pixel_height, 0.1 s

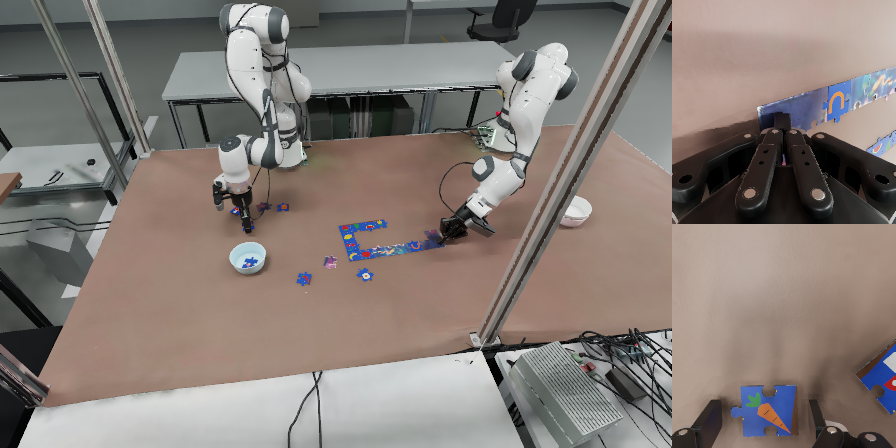R -334 976 1046, -1 100 0, -29 0 96, 69. L 376 971 959, -56 82 -8, -81 -57 -11, 0. Camera 987, 0 68 73, 100 0 0

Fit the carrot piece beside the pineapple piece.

R248225010500500500499 L440241011500500500499
